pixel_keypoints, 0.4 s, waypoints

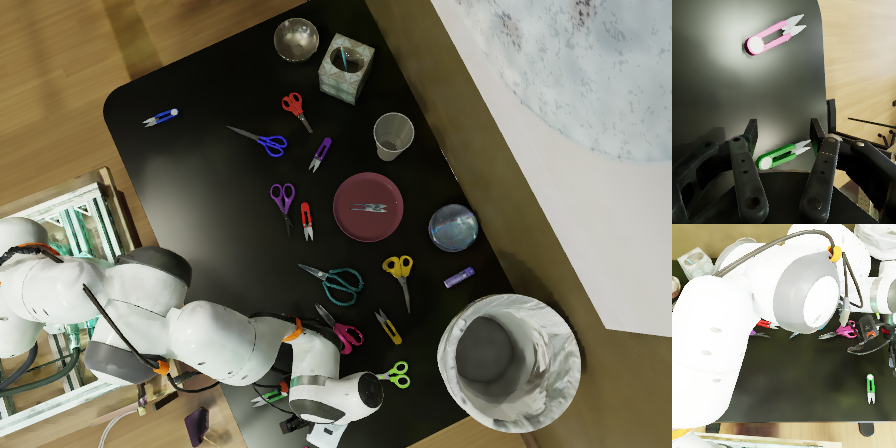R -99 481 1293, -49 46 74, -78 15 -61, 57. Camera 1414, -1 -13 -99

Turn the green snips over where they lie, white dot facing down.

R471770485463787481439767506
